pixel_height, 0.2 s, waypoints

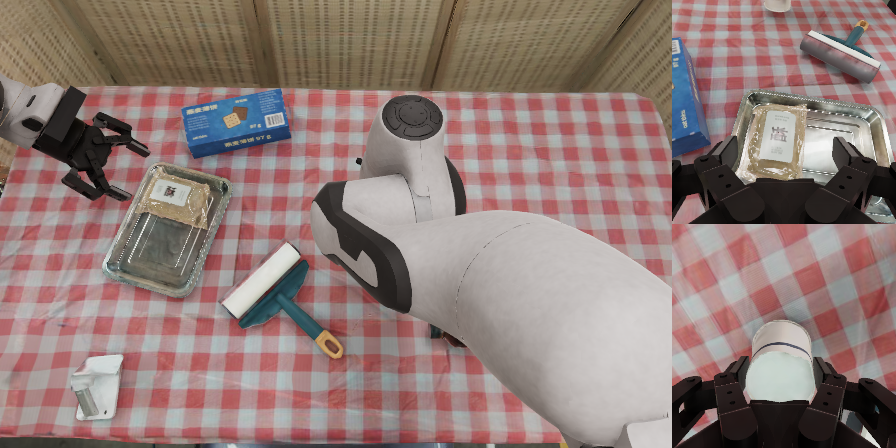R 74 774 309, -4 100 3, -44 1 -90, 57. L -350 742 372, 69 70 -19, -18 -9 -98, 85. Camera 860, 0 94 35, 100 -1 0

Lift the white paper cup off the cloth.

R376217126510499523499 L147184146487479488501
